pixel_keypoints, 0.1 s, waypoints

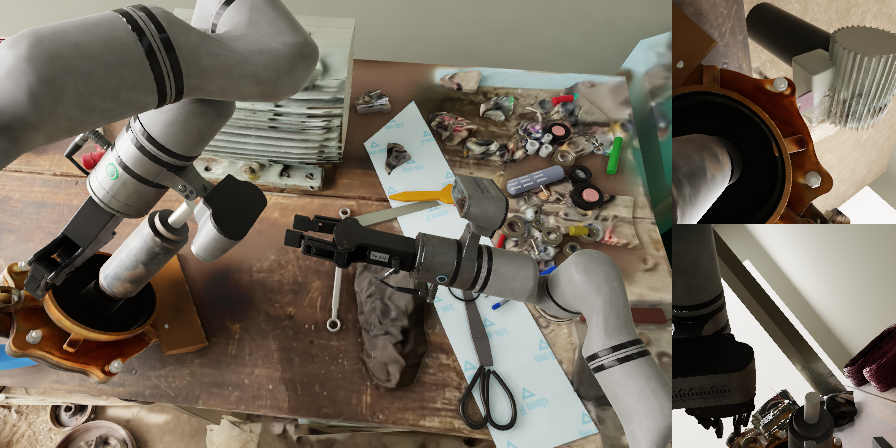R -42 9 495, -98 -21 4, 12 -40 91, 38. L -291 56 418, -71 60 37, -13 40 -91, 19. Camera 648, 0 -50 -87

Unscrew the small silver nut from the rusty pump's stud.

R558538501456525501464497493 L280480498203603493229577485
